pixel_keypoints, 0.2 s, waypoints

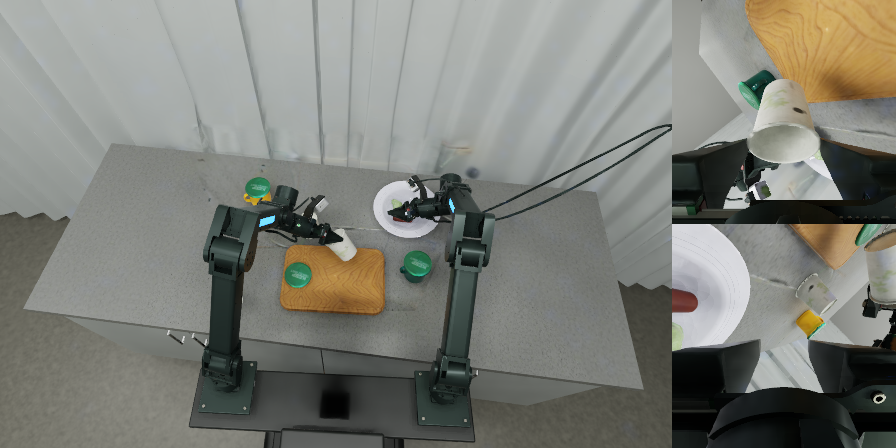R 180 -37 1236, -86 9 51, -49 18 -85, 43. L -6 39 1162, 84 29 45, -43 -13 89, 72. Camera 1169, 0 -50 -87

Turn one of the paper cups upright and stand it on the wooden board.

R599476509566480511559489514 L466505493495519494506534504
